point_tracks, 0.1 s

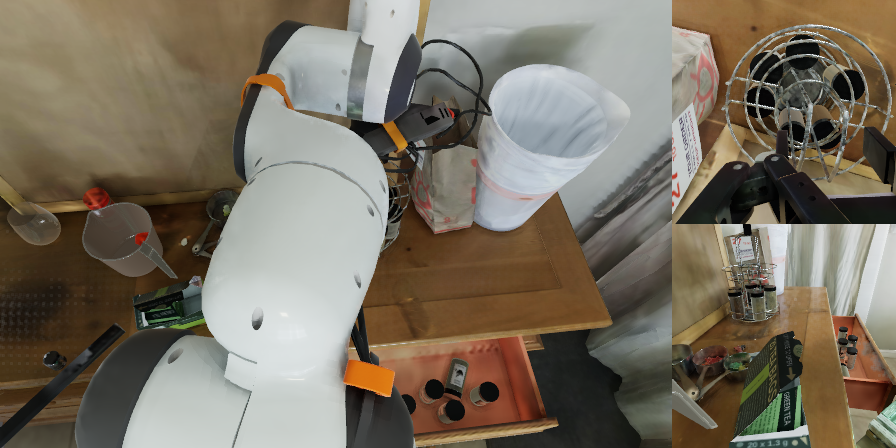R 60 -112 785, -1 49 87, -89 39 -22, 55. Camera 896, 0 -49 -87
0: (374.5, 116.0, 0.680)
1: (386.9, 155.1, 0.793)
2: (350.8, 169.9, 0.777)

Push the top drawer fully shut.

0: (375.1, 109.7, 0.668)
1: (388.0, 150.3, 0.781)
2: (351.2, 165.4, 0.764)
